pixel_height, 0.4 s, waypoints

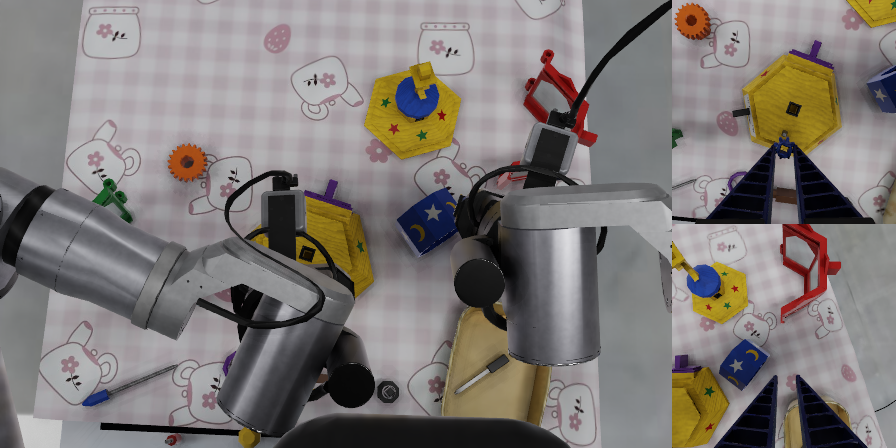R 189 809 180, 13 91 40, 95 0 -31, 21. L -45 860 123, -3 93 36, 100 1 6, 20. Camera 968, 0 98 21, 100 0 0

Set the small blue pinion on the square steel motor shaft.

R510220159500500500501 L297277094500500500480
